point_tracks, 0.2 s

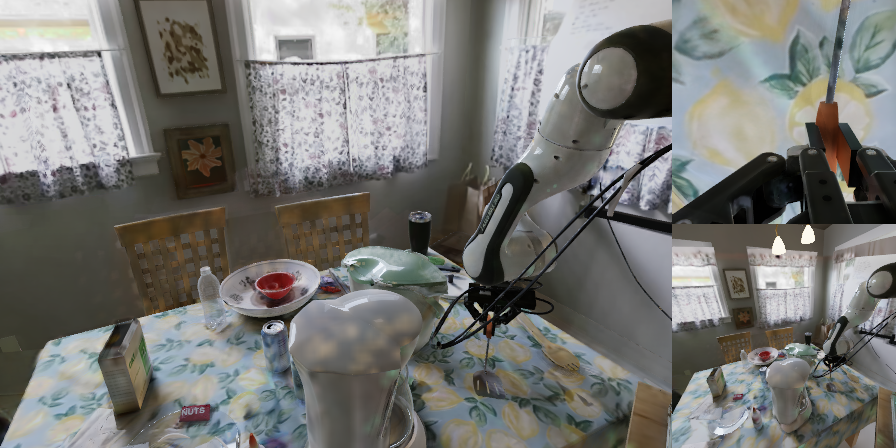R 386 266 961, 7 90 42, -95 -7 31, 14. Camera 701, -6 -93 -37
0: (493.6, 289.9, 0.910)
1: (496.0, 330.4, 0.956)
2: (481.4, 328.3, 0.966)

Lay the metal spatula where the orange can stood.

0: (504.9, 283.9, 0.955)
1: (504.3, 322.6, 1.002)
2: (496.1, 321.6, 1.008)
